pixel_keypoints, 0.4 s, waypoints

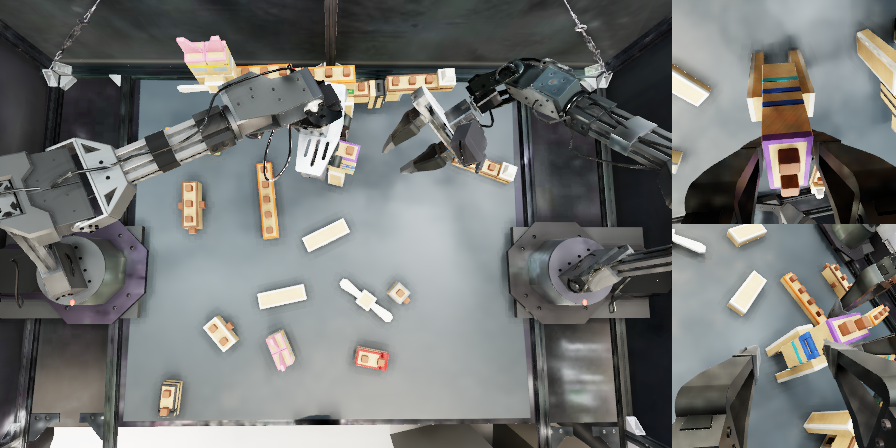R 105 -113 703, -75 50 42, -66 -58 -48, 48. L 7 -129 725, 17 15 97, 26 -96 10, 31. Camera 850, 2 -11 -99

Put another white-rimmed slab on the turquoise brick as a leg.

R620340500572423502547382498 L490355505504387502501402506
